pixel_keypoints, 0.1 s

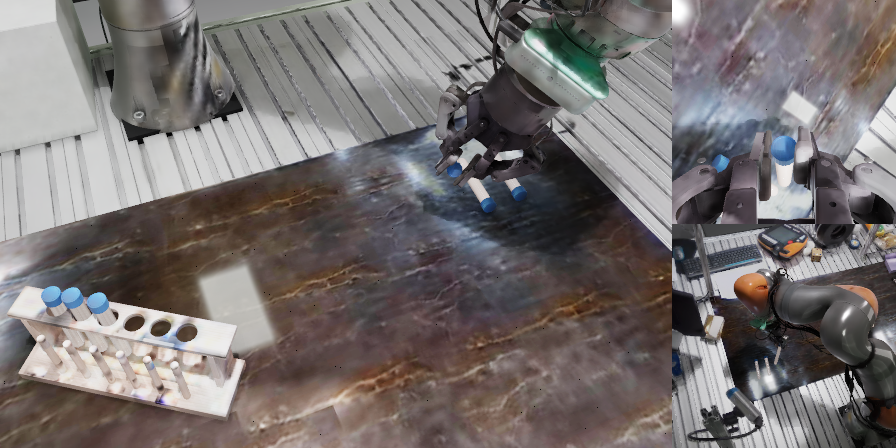R 145 -67 726, -36 48 80, -79 -61 1, 19. Camera 607, 0 -66 -75

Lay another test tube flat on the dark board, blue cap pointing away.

R678323501625425501612410500
